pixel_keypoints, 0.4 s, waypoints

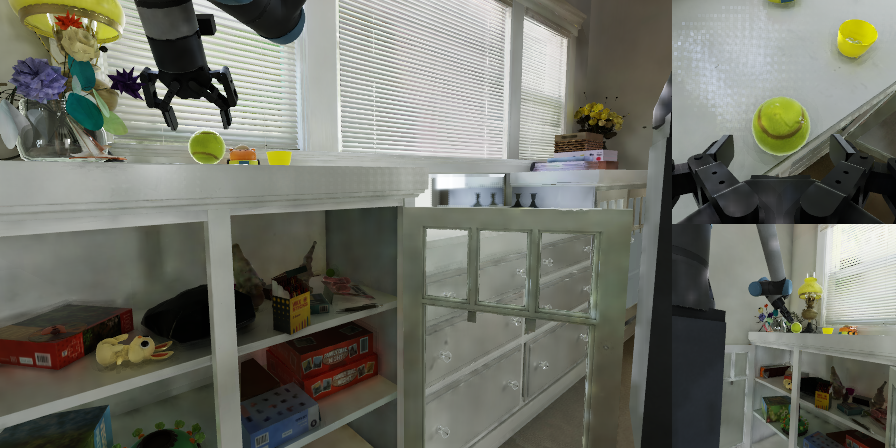R -242 -177 637, -1 69 72, 100 -3 4, 85. Camera 349, -2 -99 -11

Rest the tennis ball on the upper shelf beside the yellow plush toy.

R354294566343387558401386557
